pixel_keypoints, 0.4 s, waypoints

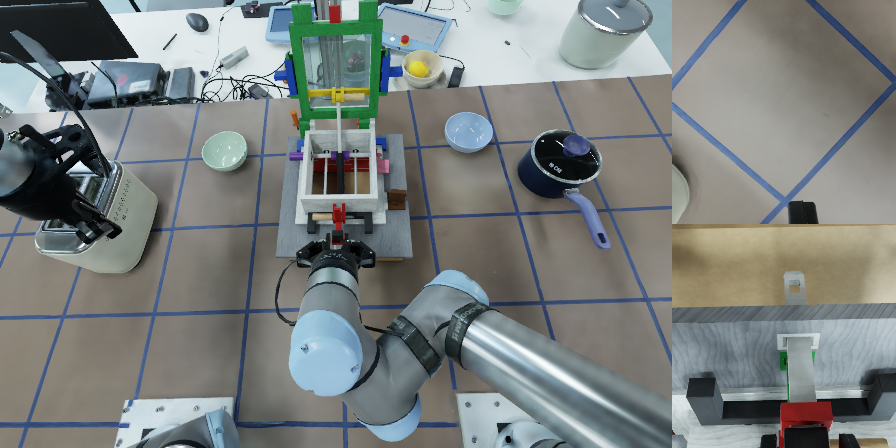R 3 32 611, 5 -36 93, -100 0 5, 32. L -378 11 527, 6 41 91, 70 63 -33, 1. Camera 795, -6 -41 -91

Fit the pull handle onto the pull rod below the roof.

R495593425513541439487540440 L214457500279513501275505498
